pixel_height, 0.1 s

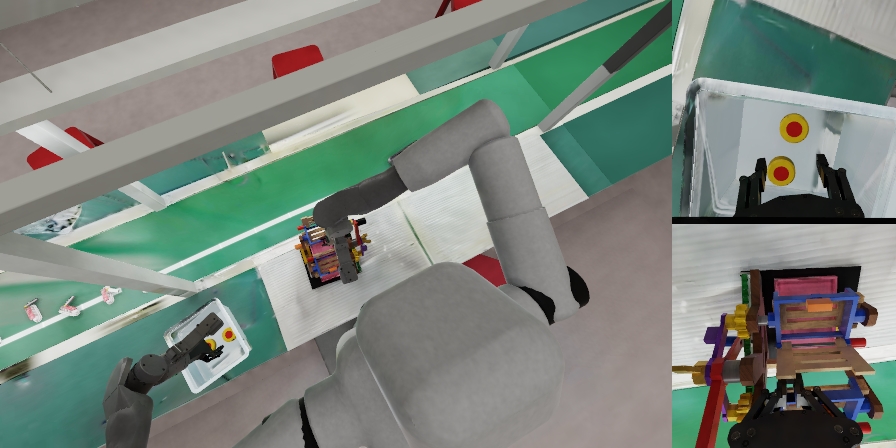R 1 875 209, 0 100 2, -94 0 -33, 8. L -359 926 -76, 17 96 21, 76 1 -65, 57. Camera 1014, 0 96 29, 100 0 0

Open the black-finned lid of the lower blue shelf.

R335240137502500501496 L213341088500500500501
